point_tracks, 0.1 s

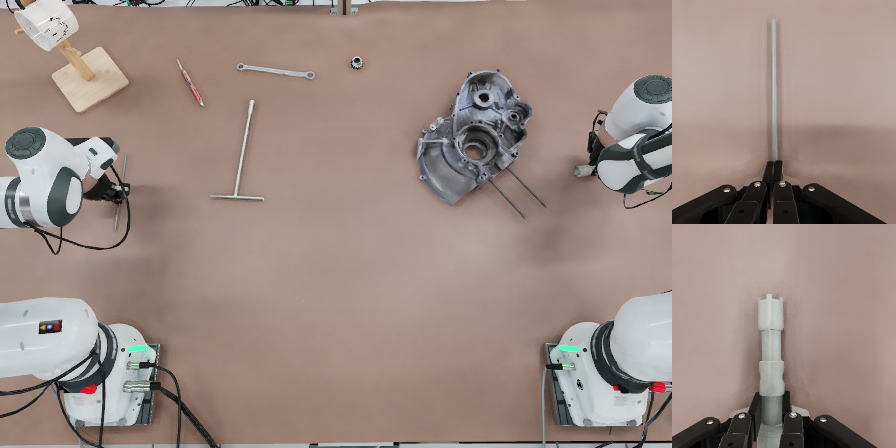R 654 -140 1130, 22 30 93, 15 93 -33, 21. L -552 -63 1128, 0 22 97, 100 -3 1, 4. Camera 1046, -2 -33 -94
0: (610.8, 147.0, 1.019)
1: (591.4, 161.4, 1.137)
2: (597.1, 175.9, 1.123)
10: (92.4, 184.4, 1.011)
11: (122.4, 199.0, 1.128)
12: (112.7, 199.3, 1.128)

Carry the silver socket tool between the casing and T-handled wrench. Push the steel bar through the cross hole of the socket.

0: (612.1, 145.7, 1.011)
1: (594.0, 164.1, 1.126)
2: (596.7, 171.2, 1.119)
10: (90.8, 184.0, 1.004)
11: (120.4, 198.7, 1.121)
12: (112.3, 198.9, 1.121)
